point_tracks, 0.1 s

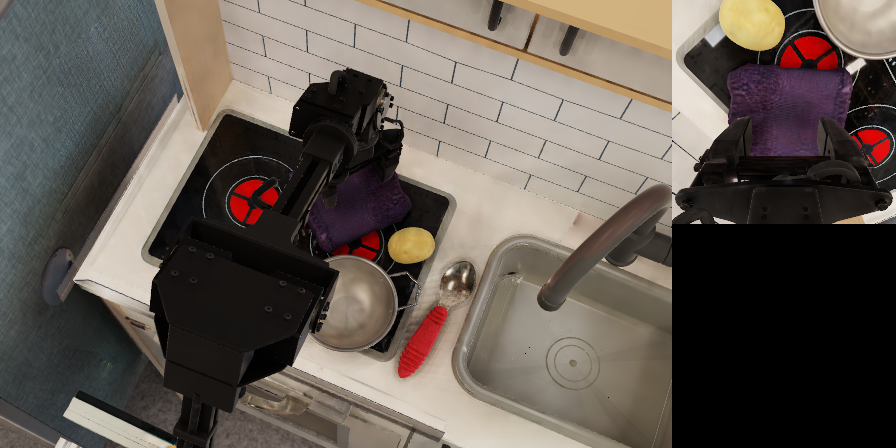R 19 -44 884, -1 39 92, -88 44 -20, 56. Camera 847, 0 -39 -92
0: (358.1, 120.1, 0.773)
1: (387.2, 164.2, 0.891)
2: (321.5, 196.7, 0.876)

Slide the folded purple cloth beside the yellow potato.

0: (351.2, 118.7, 0.728)
1: (384.3, 161.2, 0.846)
2: (314.8, 196.4, 0.833)
